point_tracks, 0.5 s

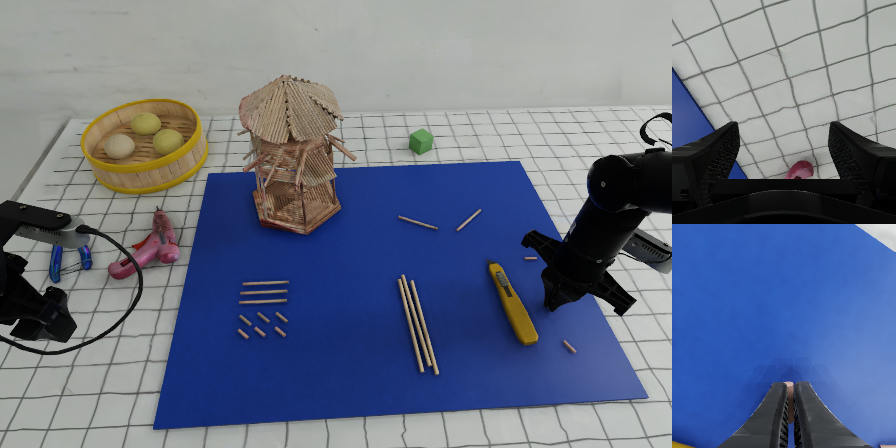R 311 108 588, 1 69 72, 58 58 -57, 2. L -343 111 475, 5 58 81, -96 -20 20, 70. Camera 535, 0 -66 -75
0: (591.3, 244.2, 0.502)
1: (547.8, 294.4, 0.595)
2: (561.8, 305.3, 0.582)
10: (-47.2, 269.7, 0.377)
11: (6.1, 311.2, 0.484)
12: (69.6, 330.6, 0.466)

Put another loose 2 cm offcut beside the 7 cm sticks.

0: (601.7, 230.5, 0.483)
1: (555.2, 284.2, 0.576)
2: (568.1, 294.0, 0.565)
10: (-46.9, 269.6, 0.377)
11: (6.2, 311.2, 0.484)
12: (69.6, 330.7, 0.466)
